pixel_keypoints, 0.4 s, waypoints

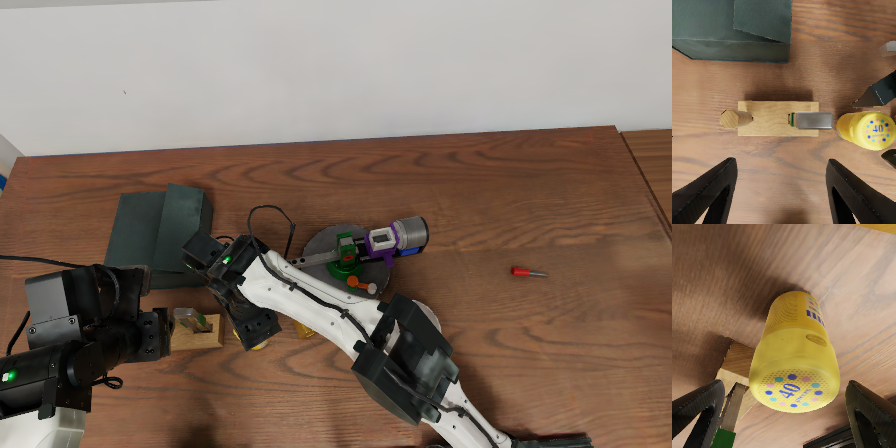R -165 183 726, -19 57 80, 58 72 -38, 76. L -288 157 613, -1 4 100, 100 -7 1, 57. Camera 819, -1 -48 -88

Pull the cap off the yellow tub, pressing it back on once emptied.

R414610510403623508426682509 L273681499339647500293653500
